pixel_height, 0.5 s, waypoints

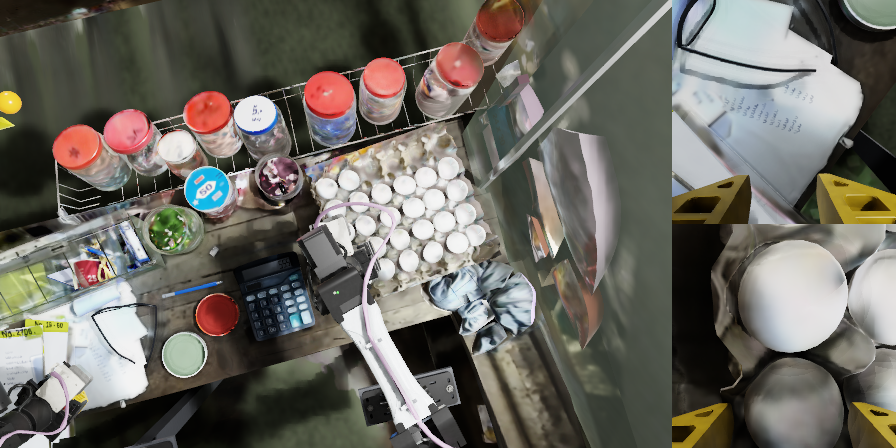R 32 1086 -19, 14 96 24, 91 -21 35, 52. L -501 1069 -268, 18 96 19, 75 -1 -66, 30. Camera 1235, 0 100 5, 100 0 0

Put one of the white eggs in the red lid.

R351259149499500500490 L072390167500500500501
